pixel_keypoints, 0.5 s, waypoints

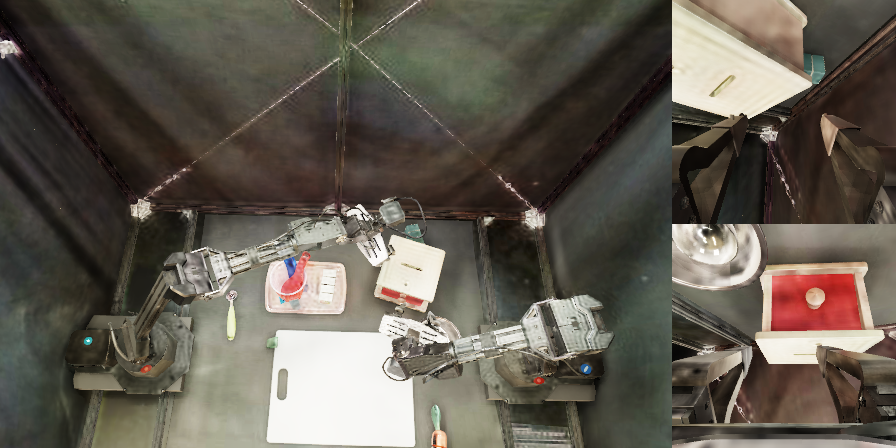R 199 215 1138, 24 -29 93, -93 -33 14, 57. L 127 41 1182, 58 11 80, -40 -83 40, 56. Camera 1253, 2 -44 -90

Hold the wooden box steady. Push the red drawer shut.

done
